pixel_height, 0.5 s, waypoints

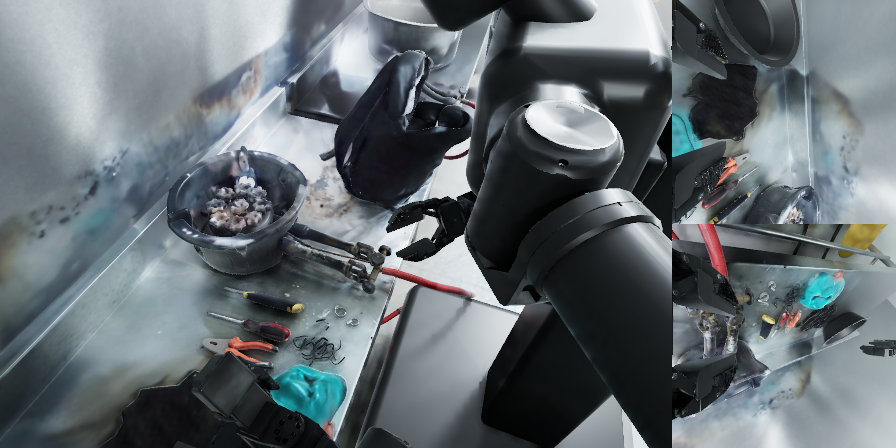R 133 701 644, -91 30 -28, -40 -83 40, 53. L -192 615 237, -71 58 40, 48 -1 87, 82. Camera 844, 0 71 71, 100 -1 0

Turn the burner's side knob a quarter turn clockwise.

R400241074542470520501 L197413229
